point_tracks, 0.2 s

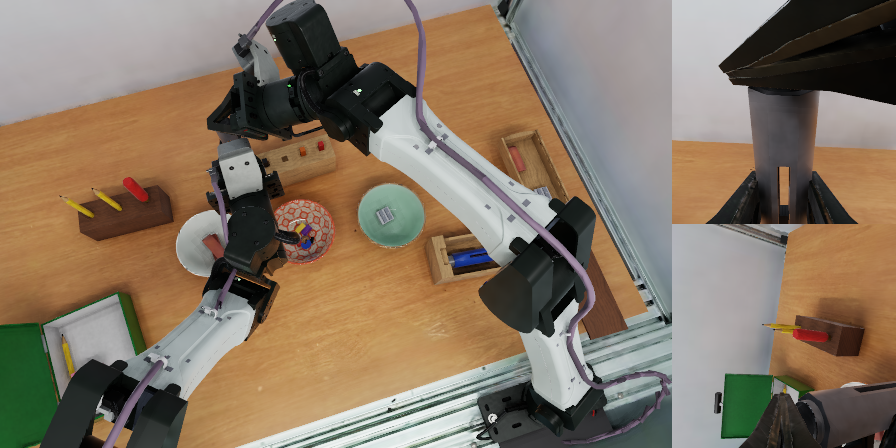R -163 -137 581, -90 11 43, 43 0 90, 0. L -154 -116 641, -32 -90 29, 95 -31 8, 24. Camera 759, 0 -31 -95
0: (291.1, 102.1, 0.530)
1: (210.1, 121.0, 0.572)
2: (220.2, 124.2, 0.590)
10: (254.4, 218.3, 0.606)
11: (246.9, 141.7, 0.643)
12: (218.6, 150.4, 0.639)

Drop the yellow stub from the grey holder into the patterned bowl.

0: (294.1, 105.1, 0.554)
1: (220.9, 124.6, 0.605)
2: (231.1, 128.0, 0.623)
10: (257.4, 215.5, 0.629)
11: (249.8, 143.9, 0.670)
12: (229.4, 149.2, 0.667)
